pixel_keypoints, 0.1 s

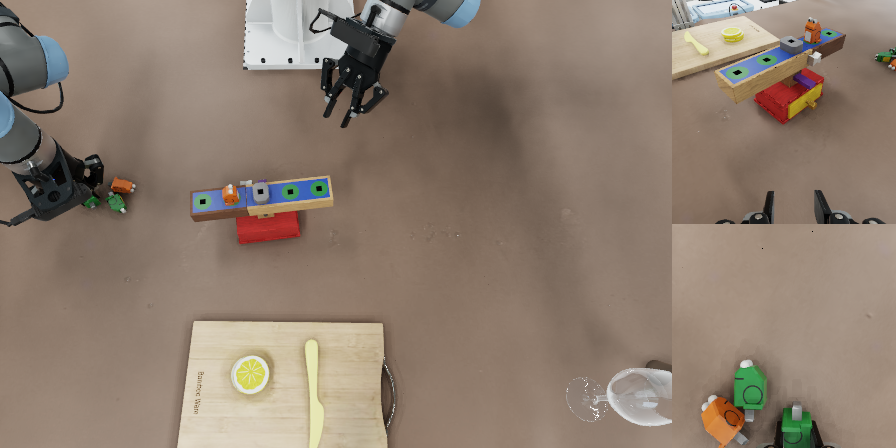R -475 -53 858, -3 32 95, -83 51 -20, 24. L 2 -207 869, -42 80 44, -82 -54 20, 38. Camera 803, 4 -39 -92

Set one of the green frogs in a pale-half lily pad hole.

R213412483255450482245457488 L528253500490331499512351501
